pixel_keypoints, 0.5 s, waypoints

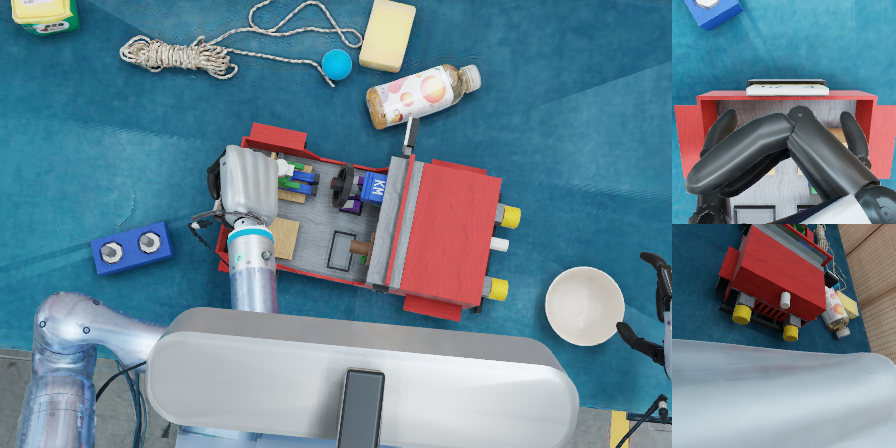R 384 93 900, -67 -36 65, 11 -91 -39, 94, tips -42 79 133, -51 155 136, -53 87 95, -55 85 65, -70 83 53. L -147 -47 1010, -17 13 98, 21 -96 17, 84, tips 29 83 135, 44 151 140, 38 76 82, 48 74 63, 62 70 51. Camera 1112, 0 -17 -99

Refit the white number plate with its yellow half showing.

L392427520395421515384483521t498506495i501491501
